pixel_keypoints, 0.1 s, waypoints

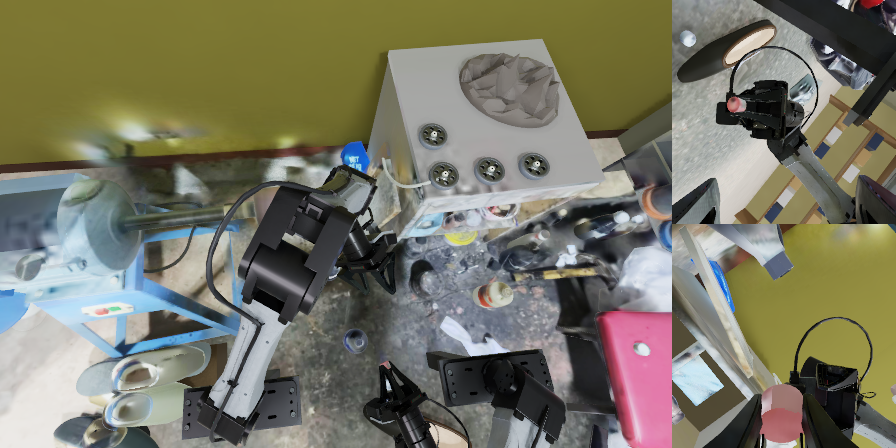R 118 336 711, -40 -83 40, -77 6 -64, 20. L 86 132 640, 46 85 25, 69 -17 -71, 66. Camera 1006, 3 -32 -95

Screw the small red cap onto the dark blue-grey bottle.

R588792501562709465557716483 L517559564559627529533631527
